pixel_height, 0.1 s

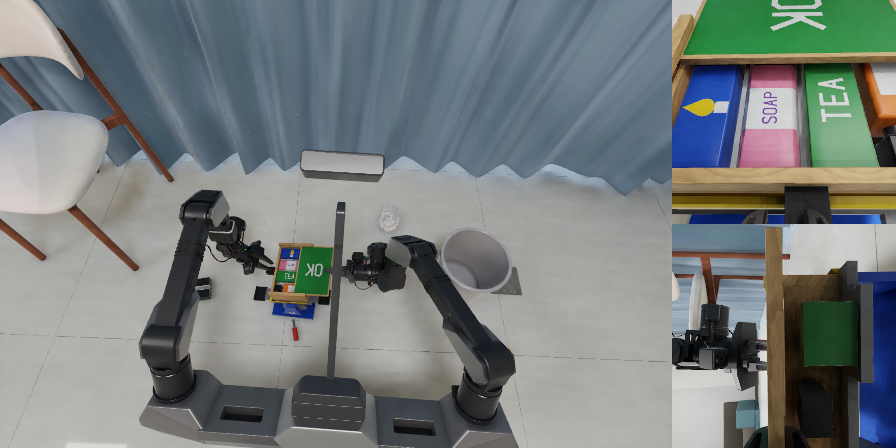R -5 1106 439, -98 16 10, 16 99 -2, 6. L -213 1143 473, 66 75 -8, -11 -1 -99, 19. Camera 1284, 2 87 49, 100 -2 0

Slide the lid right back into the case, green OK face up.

R327271177500500500494 L269265140500500500501
